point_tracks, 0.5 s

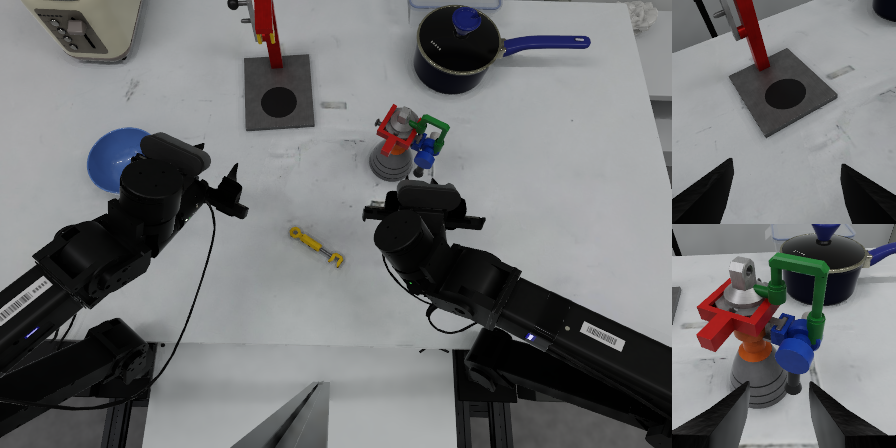R 130 -61 682, 7 -71 70, 99 10 0, 38. L -180 -95 658, 28 -61 74, 90 44 2, 59. Camera 769, 1 -31 -95
0: (425.0, 241.7, 0.598)
1: (401.1, 182.8, 0.682)
2: (438.1, 186.6, 0.682)
10: (171.5, 206.6, 0.568)
11: (240.0, 172.1, 0.658)
12: (192.3, 149.0, 0.657)

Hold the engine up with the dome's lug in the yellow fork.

0: (410.6, 258.1, 0.653)
1: (391.9, 188.5, 0.708)
2: (427.6, 191.0, 0.708)
10: (69.5, 179.8, 0.530)
11: (144.0, 164.7, 0.645)
12: (89.5, 161.0, 0.643)
